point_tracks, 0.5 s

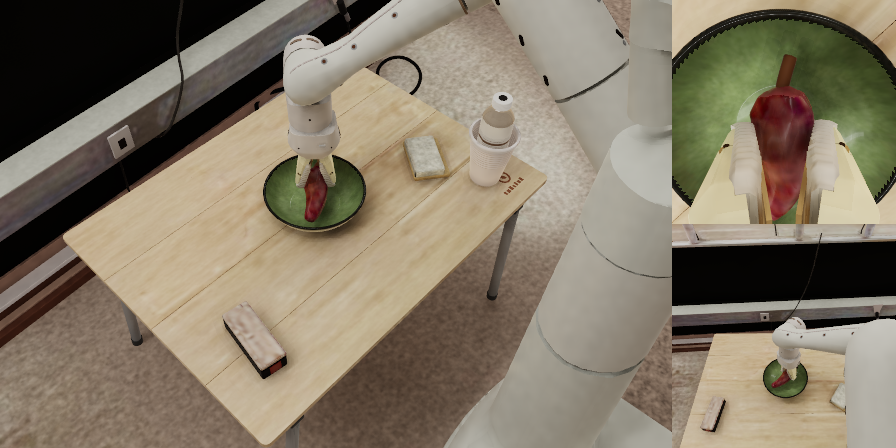R -41 -84 1316, 0 63 77, 100 -2 1, 45. Camera 1027, 0 -63 -78
0: (314.1, 138.2, 1.223)
1: (299.5, 182.4, 1.315)
2: (331.9, 181.9, 1.316)

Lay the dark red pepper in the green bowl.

0: (314.5, 144.1, 1.233)
1: (295.3, 187.4, 1.326)
2: (337.0, 186.7, 1.326)
